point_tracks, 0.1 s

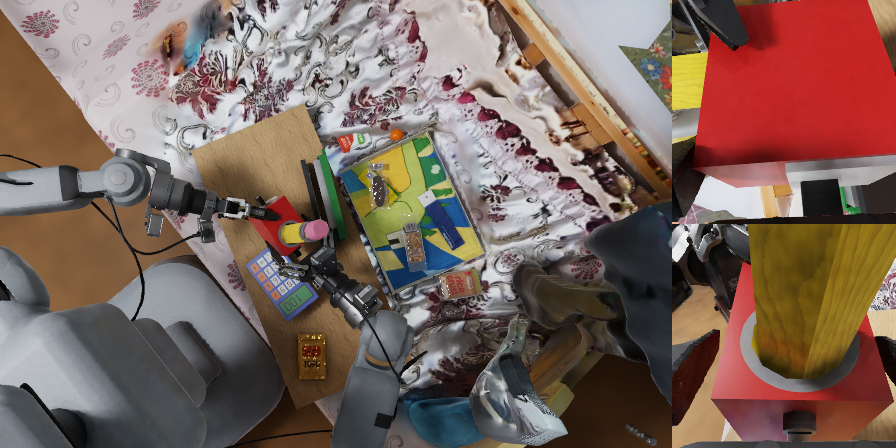R -105 9 1122, -66 -68 31, 75 -59 32, 93. L -128 -12 1140, 92 20 34, -35 2 94, 95. Camera 1390, -1 -5 -100
0: (323.3, 270.4, 1.085)
1: (262.3, 245.2, 1.104)
2: (305.6, 212.4, 1.140)
10: (215.9, 205.8, 1.099)
11: (267.2, 219.0, 1.194)
12: (281.0, 217.5, 1.086)

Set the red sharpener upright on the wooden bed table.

0: (322.8, 270.0, 1.085)
1: (262.8, 244.1, 1.104)
2: (304.3, 212.7, 1.139)
10: (215.9, 205.8, 1.099)
11: (269.4, 218.7, 1.175)
12: (278.4, 217.7, 1.105)
